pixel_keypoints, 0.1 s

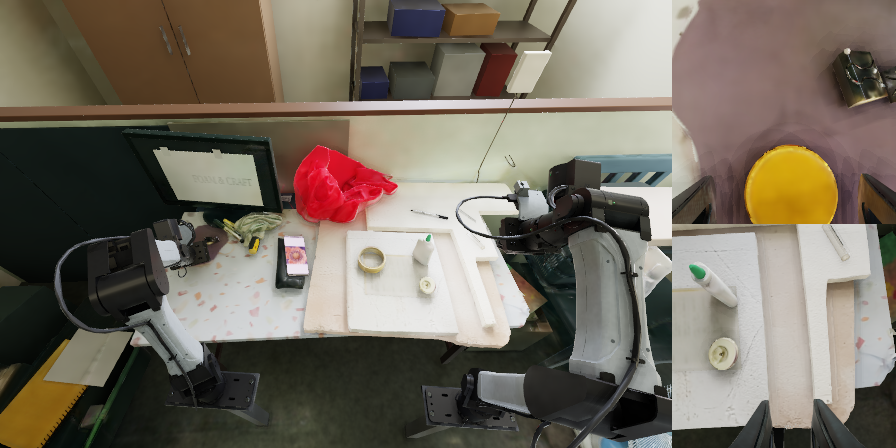R 373 41 620, 1 23 97, 100 5 -2, 21. L -472 103 940, -20 9 98, 95 -24 21, 69. Camera 814, 1 -65 -76

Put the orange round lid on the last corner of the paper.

R707511500657527500679528500 L350549509373545507349554510
